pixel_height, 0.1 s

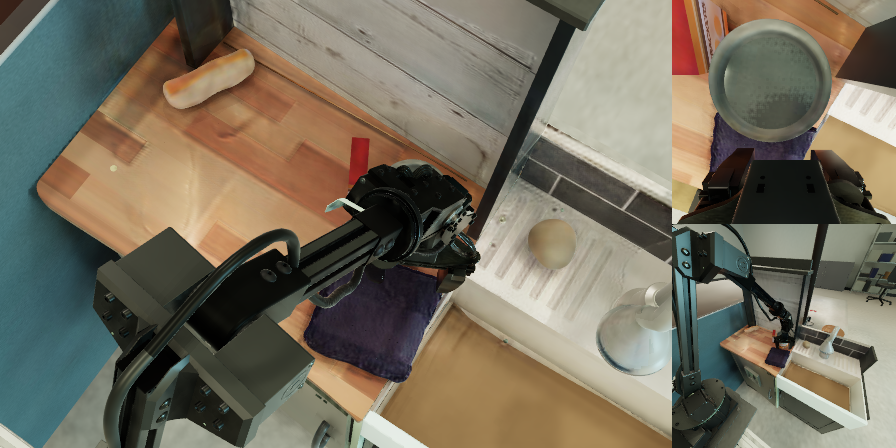R 68 767 229, -1 100 -3, 99 1 -12, 48. Camera 825, 0 94 33, 100 0 0

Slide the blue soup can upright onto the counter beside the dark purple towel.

R408261058501500499501
